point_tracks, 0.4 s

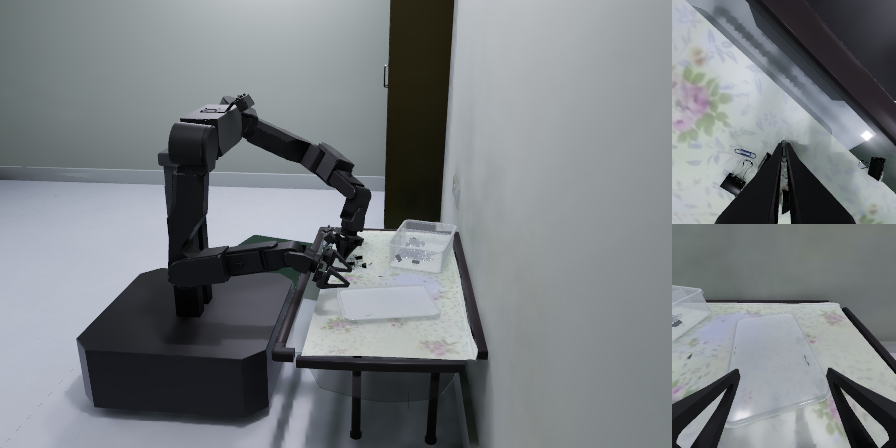R 31 150 1700, 92 38 3, -10 33 -94, 99. L 21 119 2029, -24 95 18, -59 -29 75, 6. Camera 828, 0 -94 -34
0: (308.1, 260.3, 1.696)
1: (348.5, 267.9, 1.755)
2: (344.9, 285.1, 1.644)
10: (350.7, 225.3, 2.007)
11: (339.9, 257.4, 2.039)
12: (344.3, 259.9, 2.019)

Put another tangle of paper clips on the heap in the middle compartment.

0: (307.9, 261.3, 1.696)
1: (348.3, 268.7, 1.756)
2: (344.6, 286.1, 1.644)
10: (364.9, 203.3, 2.019)
11: (360.4, 237.6, 2.042)
12: (365.2, 238.5, 2.028)
